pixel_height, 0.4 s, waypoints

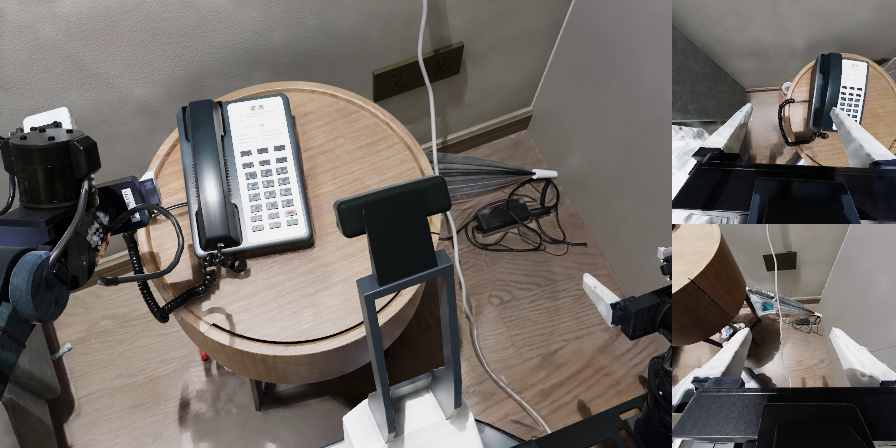R 362 852 334, -31 50 81, 94 4 34, 101. L -249 695 360, -13 72 68, 97 -6 25, 101. Camera 877, 0 91 42, 100 0 0

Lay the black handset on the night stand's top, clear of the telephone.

L201143120483508502500
